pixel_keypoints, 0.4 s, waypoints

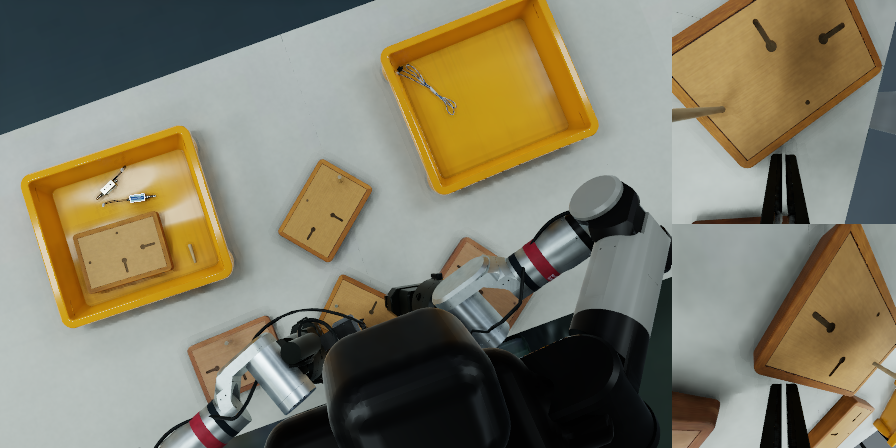R 134 140 1263, -31 1 95, -95 9 -31, 0. L -22 234 1262, 30 1 95, 50 85 -17, 0. Camera 1294, -1 -5 -100

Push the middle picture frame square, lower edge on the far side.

R601639503578625503569627503 L464670502488663501484650501
